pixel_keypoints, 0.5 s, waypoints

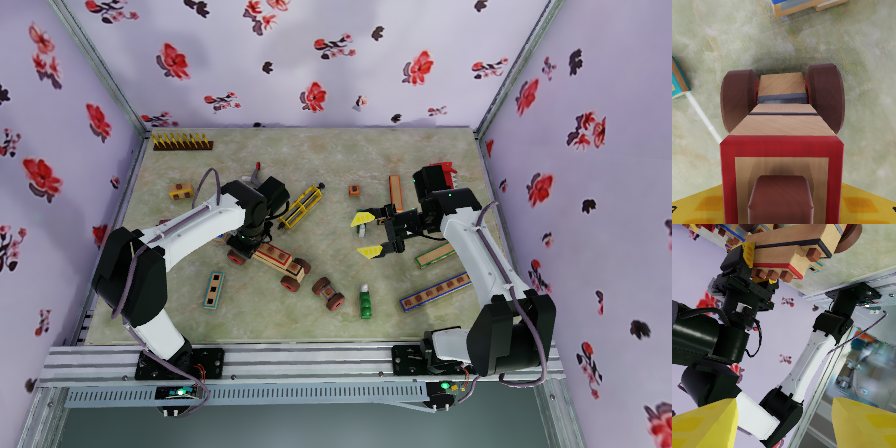R 50 27 758, -93 24 28, 24 97 -2, 48. L -221 52 908, -24 37 90, 47 -77 44, 31. Camera 912, 2 -48 -88

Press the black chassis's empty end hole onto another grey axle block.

R578499500 L413506491415526485411535500
